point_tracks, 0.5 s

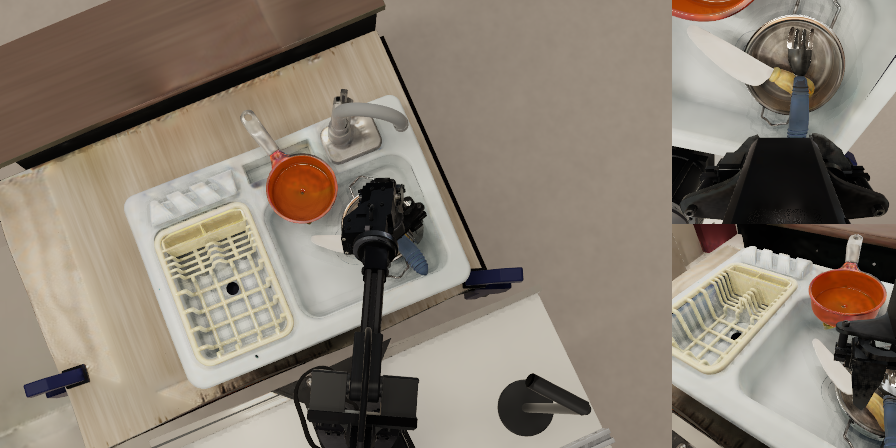R 76 28 1338, 17 37 92, 77 -63 11, 44. Camera 1444, 0 -17 -99
0: (384.4, 210.4, 1.228)
1: (377.2, 262.2, 1.334)
2: (415.4, 230.3, 1.341)

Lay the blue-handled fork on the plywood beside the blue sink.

0: (403.5, 223.1, 1.263)
1: (395.2, 272.4, 1.369)
2: (432.2, 241.4, 1.376)
